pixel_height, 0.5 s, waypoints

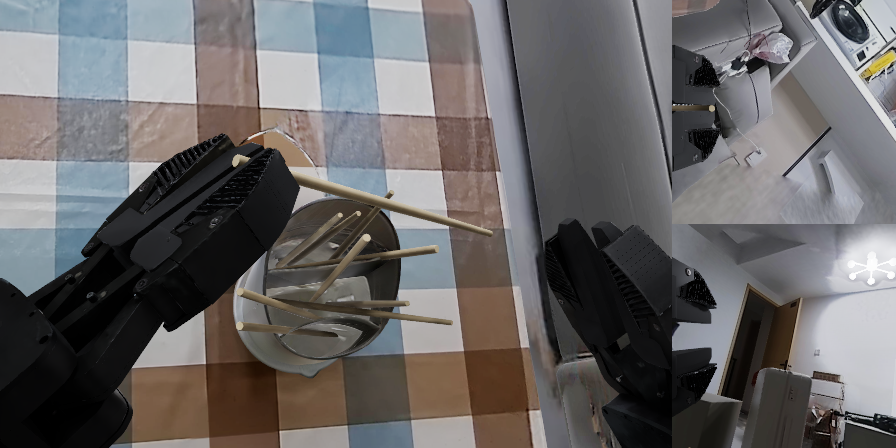R 272 369 115, -59 -27 76, -2 95 32, 23. L 62 342 127, 67 -6 74, 40 -80 -43, 5. Camera 709, 29 92 28, 95 -30 0

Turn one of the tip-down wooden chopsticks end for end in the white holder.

R593242340500500500499 L246179354490493457495
